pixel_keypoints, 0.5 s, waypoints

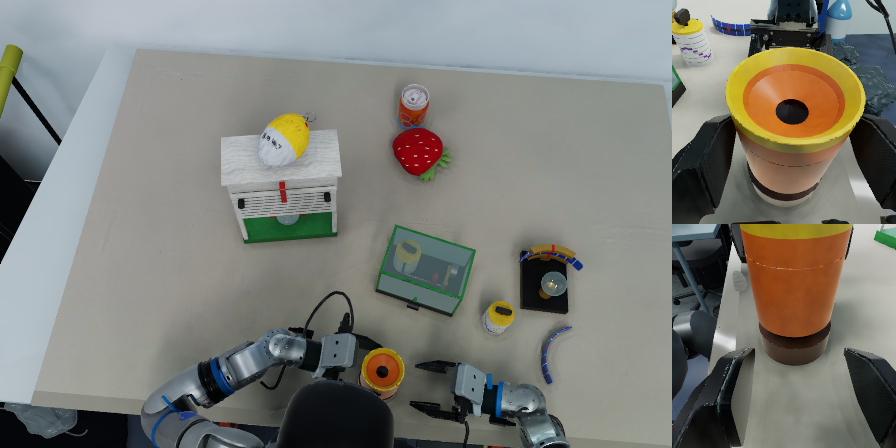R 140 272 986, -93 -7 37, 23 -87 43, 61. L 67 241 959, 93 28 24, -15 88 -44, 67. Camera 1058, 1 -44 -90

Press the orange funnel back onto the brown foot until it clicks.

R655760500579779499587704501 L472698516537757518543689513
